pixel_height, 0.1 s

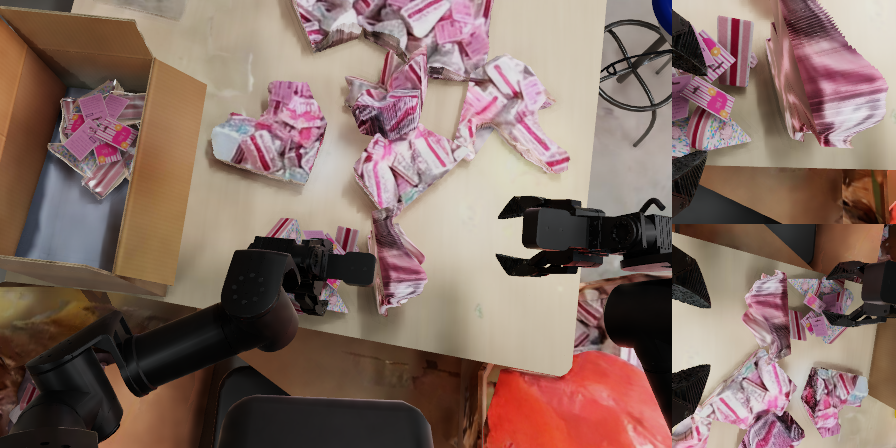R 250 930 192, -45 87 18, 8 -16 98, 54. L -16 1131 151, 25 97 -1, -12 2 -99, 69. Camera 1273, 0 98 22, 100 0 0

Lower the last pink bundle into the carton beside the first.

R502237343500500500501 L308289150498498500509
